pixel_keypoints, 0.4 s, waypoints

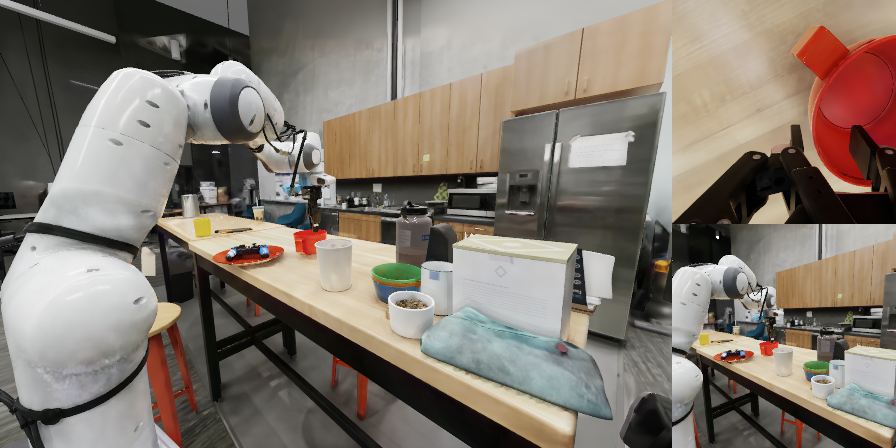R -84 16 970, 3 96 27, -32 -25 92, 40. Camera 269, -4 -99 -15

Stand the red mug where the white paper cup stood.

R477468501480517500476511499
